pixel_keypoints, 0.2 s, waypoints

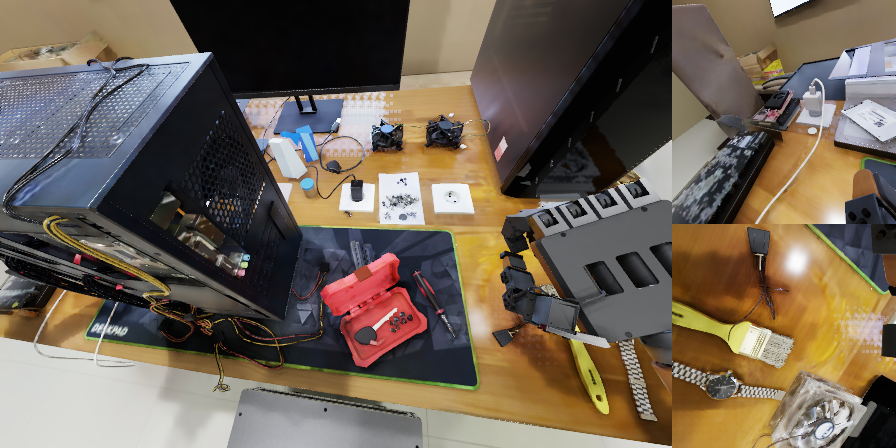R 295 42 398, 7 19 98, -31 94 -16, 6, tips -95 -84 138, -85 -97 138, -51 -99 131, -37 -90 42, -19 -109 35. L -510 -16 543, -32 -11 94, 57 -82 10, 97, tips -95 63 158, -137 165 150, -113 186 147, -37 90 43, -19 109 34. Camera 499, -12 -52 -84

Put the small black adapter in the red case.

R691553509641550505638568507t499500500i500500500m500499501r500500500l500500500 L241498500294461499263519501t500500500i500500500m500500500r500500500l500500500
